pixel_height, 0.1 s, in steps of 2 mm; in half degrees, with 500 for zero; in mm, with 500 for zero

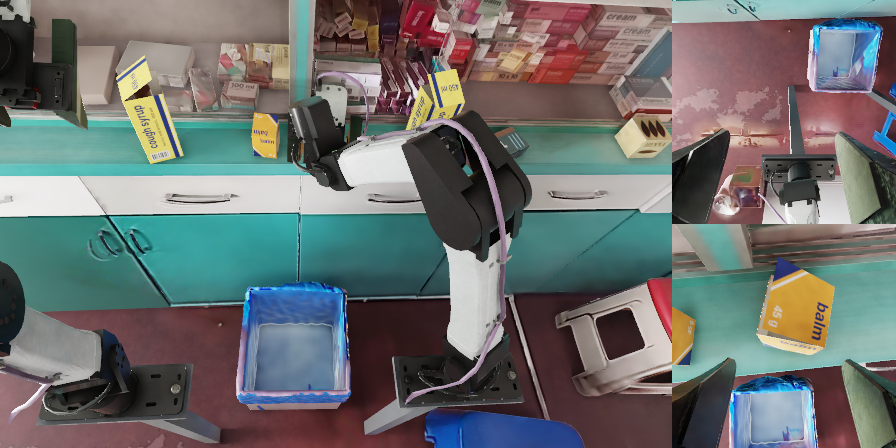R 34 656 586, 4 50 87, 100 -2 -3, 87. L -324 392 373, -1 88 48, 100 -1 3, 87. Camera 1611, 8 85 52, 100 -9 0

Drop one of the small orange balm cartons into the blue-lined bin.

R326140472502502501495
